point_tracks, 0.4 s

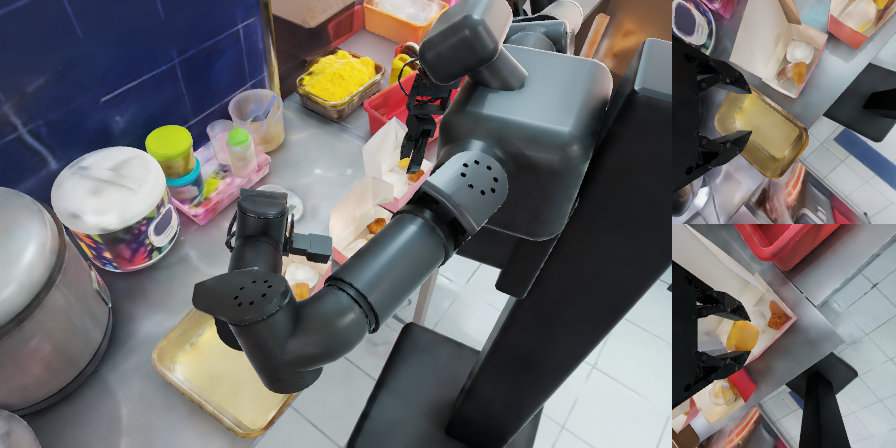R 206 -167 1447, -17 75 64, 20 66 -72, 53. L -166 159 1061, -18 67 72, 1 73 -68, 67. Camera 1132, 0 -63 -78
0: (419.6, 129.1, 1.370)
1: (404.1, 158.4, 1.473)
2: (411.9, 173.1, 1.420)
10: (260.8, 264.5, 0.975)
11: (254.8, 317.5, 1.032)
12: (258.6, 282.7, 1.091)

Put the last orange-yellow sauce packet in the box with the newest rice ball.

0: (416.4, 132.4, 1.387)
1: (401.0, 161.5, 1.488)
2: (408.3, 175.5, 1.438)
10: (260.9, 264.5, 0.975)
11: (254.8, 317.5, 1.032)
12: (258.6, 282.7, 1.091)
